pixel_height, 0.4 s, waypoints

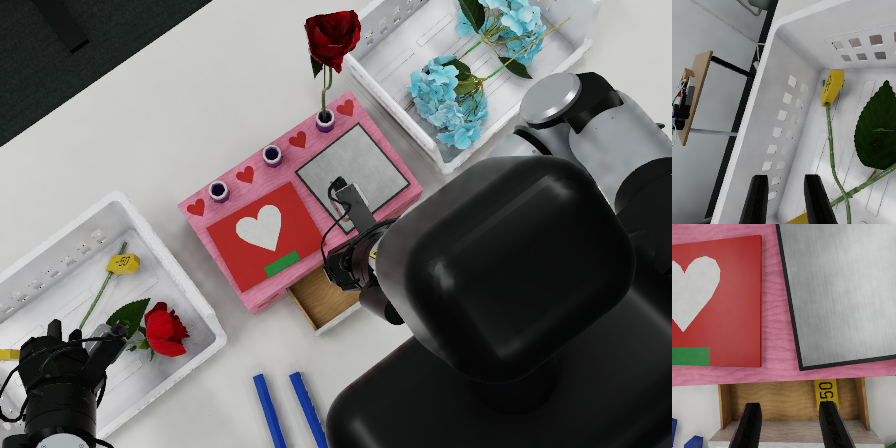R 27 1226 194, -30 91 28, 85 12 52, 42. L -391 1190 67, -21 58 78, 64 69 -34, 27. Camera 1354, 0 98 19, 100 0 0

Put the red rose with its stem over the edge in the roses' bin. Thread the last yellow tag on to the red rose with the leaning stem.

R384259079499493484501 L064336163500500500501
